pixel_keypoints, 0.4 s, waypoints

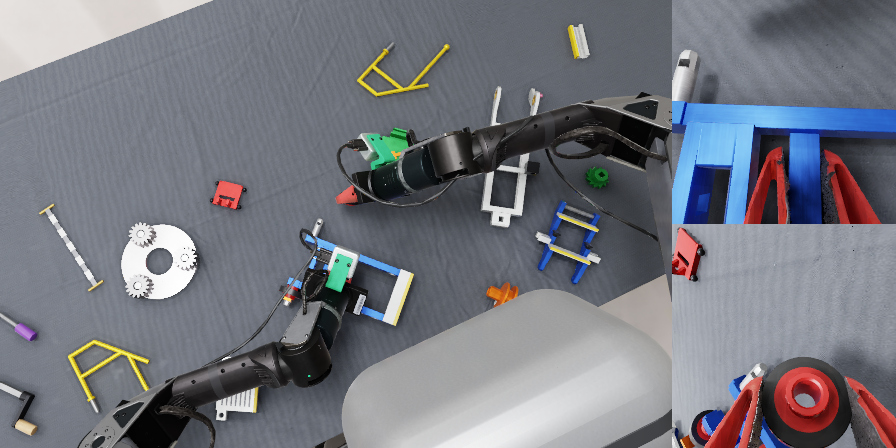R 31 -46 893, -60 18 78, 76 -16 63, 43. L 13 80 905, 25 -47 85, 93 35 -9, 16. Camera 923, 0 -23 -97

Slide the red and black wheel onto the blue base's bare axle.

R551422516503458528512460497 L489627500513569501502563499
